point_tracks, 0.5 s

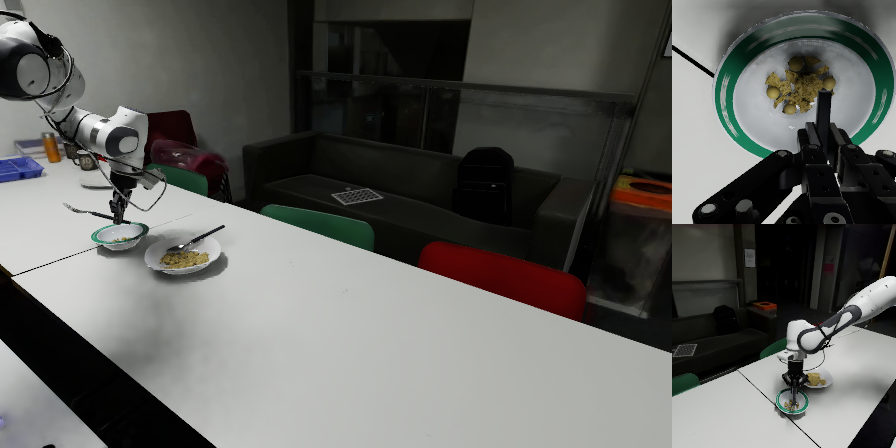R -672 -13 1259, -30 89 33, 12 38 -92, 11. Camera 607, 2 -91 -40
0: (123.3, 183.6, 1.219)
1: (120.0, 217.8, 1.273)
2: (116.3, 221.5, 1.245)

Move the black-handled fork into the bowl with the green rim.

0: (121.1, 184.3, 1.225)
1: (117.0, 218.4, 1.276)
2: (114.5, 220.9, 1.258)
